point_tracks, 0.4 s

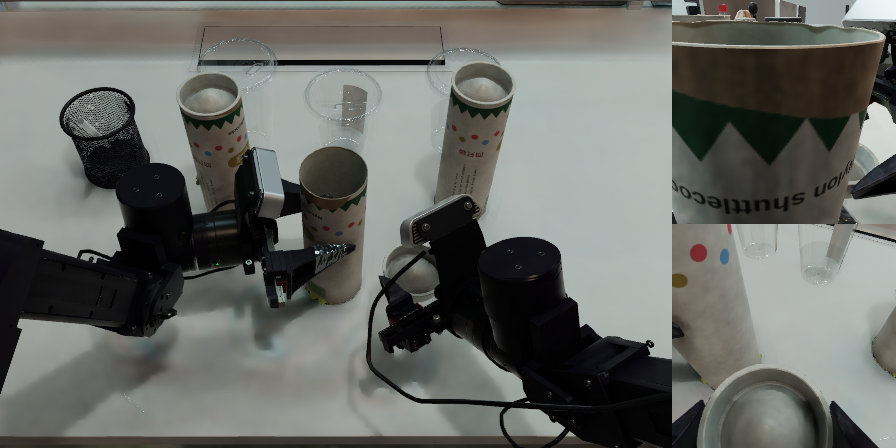R 82 47 719, -46 -31 83, 85 -41 32, 66. L 0 -1 727, 98 -14 15, 21 79 -58, 65. Camera 702, -1 -59 -81
0: (490.6, 319.1, 0.620)
1: (380.8, 287.8, 0.706)
2: (449.0, 251.5, 0.733)
10: (220.5, 240.1, 0.709)
11: (345.0, 256.5, 0.703)
12: (328.3, 192.3, 0.751)

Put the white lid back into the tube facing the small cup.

0: (511.5, 250.2, 0.537)
1: (403.5, 211.2, 0.629)
2: (444.3, 192.7, 0.643)
10: (220.5, 240.3, 0.709)
11: (340.8, 240.3, 0.714)
12: (332.1, 207.2, 0.740)
